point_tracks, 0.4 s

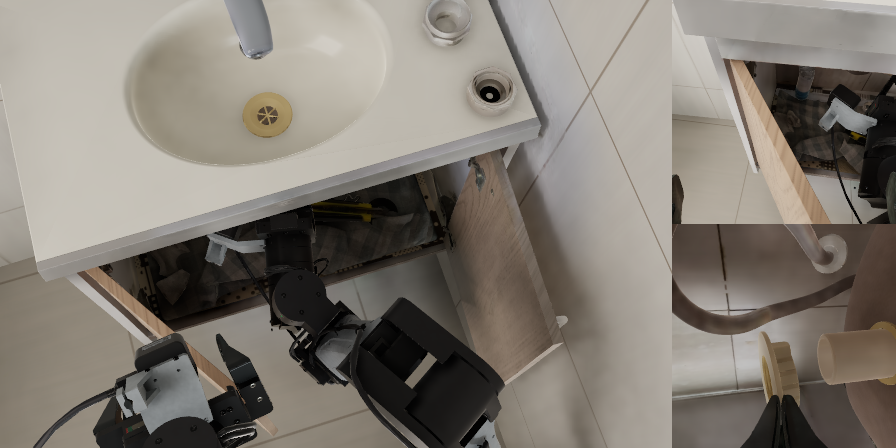R -67 -68 1027, -10 -98 19, -1 -19 -98, 3. L -153 137 782, -35 -57 75, 91 -41 11, 98. Camera 1245, 0 -31 -95
0: (290.1, 265.1, 1.004)
1: (281.9, 171.0, 1.038)
2: (280.6, 166.4, 1.016)
10: (202.2, 471.9, 0.693)
11: (230.6, 343.9, 0.789)
12: (113.4, 398.0, 0.775)

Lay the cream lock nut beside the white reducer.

0: (286.5, 264.2, 1.002)
1: (273.8, 169.7, 1.032)
2: (272.6, 165.8, 1.012)
10: (202.2, 471.5, 0.693)
11: (230.8, 343.7, 0.789)
12: (113.5, 397.7, 0.776)
